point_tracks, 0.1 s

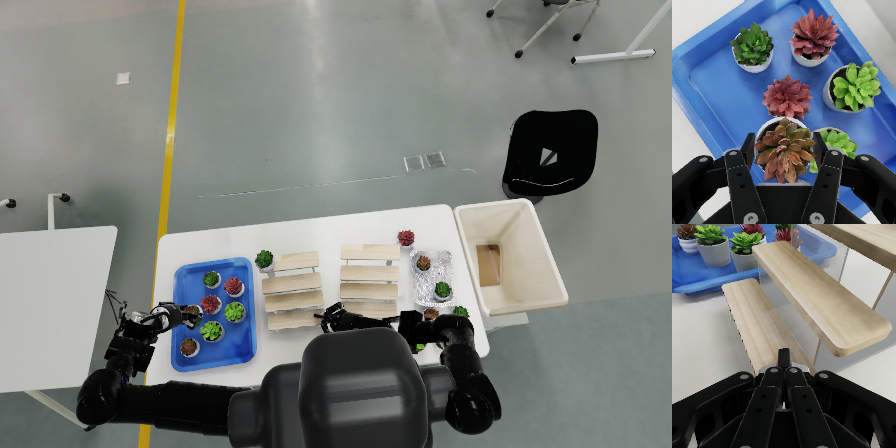R -62 318 1271, -82 -5 57, 32 -87 39, 0. L -475 292 1224, 18 12 98, 89 40 -21, 59. Camera 1356, -1 -41 -91
0: (347.0, 323.5, 1.202)
1: (316.8, 319.3, 1.267)
2: (318.8, 313.7, 1.275)
10: (169.9, 316.8, 1.107)
11: (202.0, 317.7, 1.216)
12: (182.7, 306.8, 1.232)

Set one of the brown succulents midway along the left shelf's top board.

0: (347.2, 324.1, 1.203)
1: (317.1, 320.0, 1.268)
2: (319.1, 314.4, 1.276)
10: (178.1, 309.9, 1.053)
11: (209.6, 311.7, 1.162)
12: (193.1, 300.6, 1.178)
